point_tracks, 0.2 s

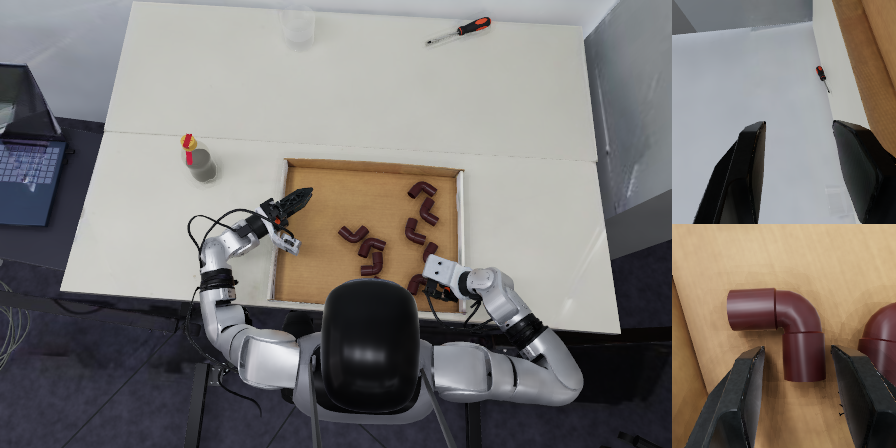R 199 125 1000, -53 9 84, 35 -88 32, 35. L -59 -60 952, 82 -53 20, -11 19 97, 37. Camera 1003, 2 -32 -95
0: (473.2, 283.4, 0.899)
1: (425.7, 294.6, 0.991)
2: (433.3, 270.7, 1.009)
10: (256.4, 226.2, 0.928)
11: (306.4, 198.1, 0.980)
12: (307.8, 190.9, 0.924)

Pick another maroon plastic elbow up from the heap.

0: (473.1, 283.5, 0.899)
1: (425.6, 294.9, 0.991)
2: (433.3, 270.7, 1.009)
10: (256.4, 226.2, 0.927)
11: (306.4, 198.2, 0.980)
12: (307.9, 190.8, 0.923)
